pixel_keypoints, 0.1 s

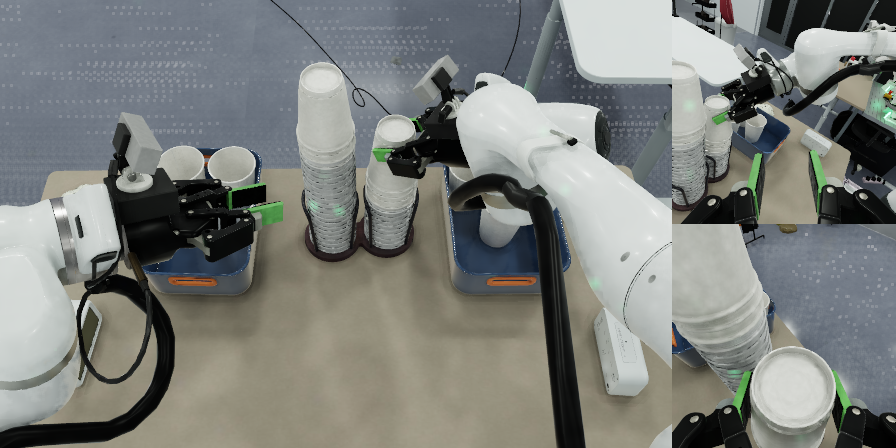R 87 -134 1034, -72 -11 69, 54 -70 46, 68. L -82 -23 739, 88 -21 43, 48 50 -73, 44. Camera 1058, -2 -55 -83

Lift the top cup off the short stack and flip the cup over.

R617381504541403505567353502 L325503500441491498417450502
